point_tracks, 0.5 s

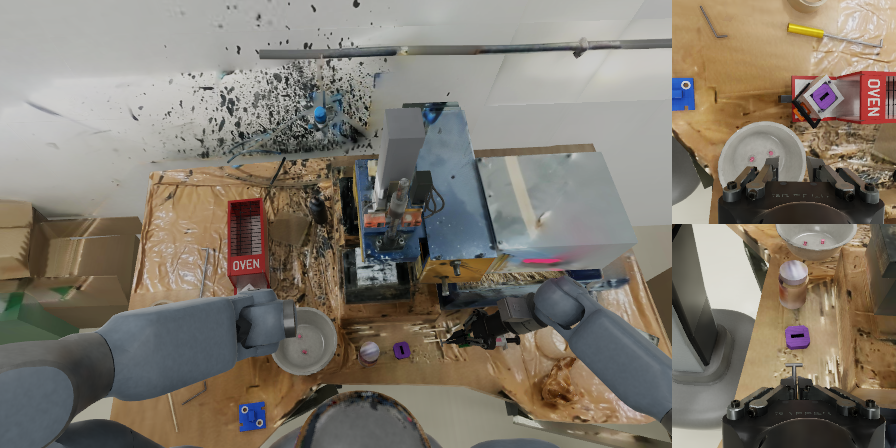R 276 285 1089, -58 45 68, -12 -87 47, 4. L -139 212 970, -6 22 97, -8 -97 21, 30. Camera 1187, 1 -47 -88
0: (490.0, 327.0, 1.007)
1: (451.1, 346.6, 1.084)
2: (448.7, 336.5, 1.095)
10: (266.7, 322.1, 0.853)
11: (271.1, 310.7, 0.975)
12: (272.3, 334.2, 0.965)

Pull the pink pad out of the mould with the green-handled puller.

0: (482.9, 327.6, 1.010)
1: (441.1, 344.1, 1.084)
2: (440.1, 335.9, 1.094)
10: (267.1, 322.1, 0.851)
11: (271.9, 310.1, 0.973)
12: (273.1, 333.6, 0.963)
